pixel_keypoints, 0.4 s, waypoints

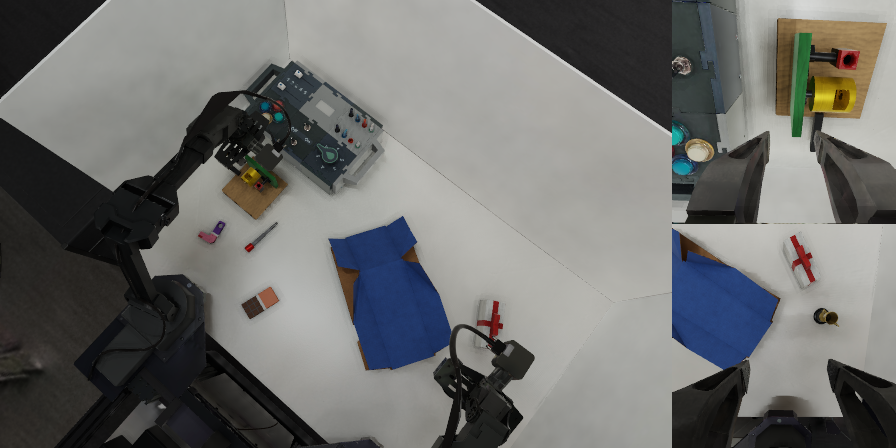R 246 289 883, 16 2 99, 78 61 -14, 67. L -220 -179 1206, 1 21 98, -64 75 -16, 38. Camera 1269, 1 -22 -98

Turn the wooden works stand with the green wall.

R642768500614711500653757500 L404374524406412521420391521
